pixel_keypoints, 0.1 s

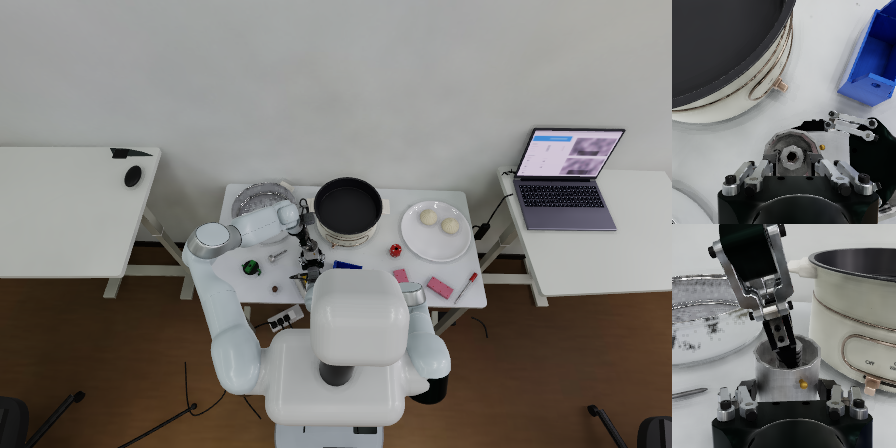R -110 112 1582, -14 -56 81, 99 -12 9, 66. L -108 92 1542, 24 44 86, 18 85 -49, 26. Camera 1465, 1 -50 -86

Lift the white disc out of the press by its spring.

R477565500470539501480538499 L466514496475535500474528492
